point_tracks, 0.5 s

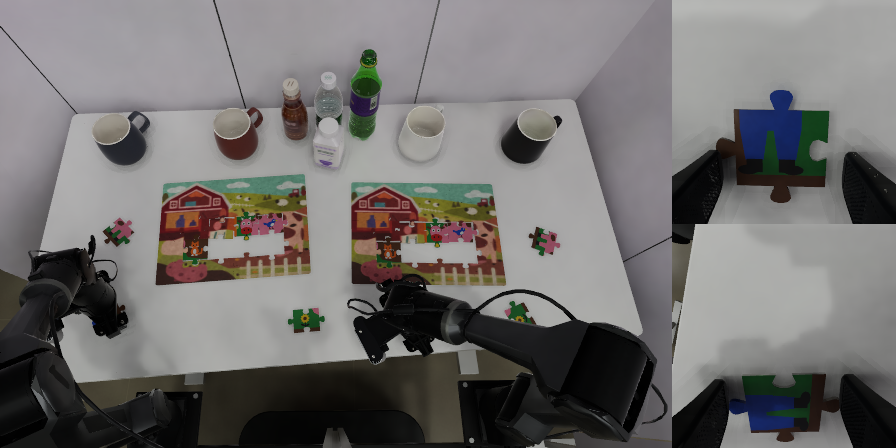R 134 186 828, 15 31 94, -46 -81 35, 60. L -431 167 833, -13 45 88, -53 -78 32, 66. Camera 848, 1 -39 -92
0: (405.9, 313.7, 0.715)
1: (417.3, 340.5, 0.814)
2: (395.3, 302.8, 0.842)
10: (87.8, 291.4, 0.727)
11: (103.2, 292.4, 0.847)
12: (119.6, 330.5, 0.819)

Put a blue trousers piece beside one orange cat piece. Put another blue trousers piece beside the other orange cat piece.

0: (405.7, 314.0, 0.717)
1: (413.4, 334.3, 0.820)
2: (398.7, 309.0, 0.839)
10: (88.7, 291.7, 0.728)
11: (106.9, 298.2, 0.843)
12: (118.4, 324.5, 0.824)
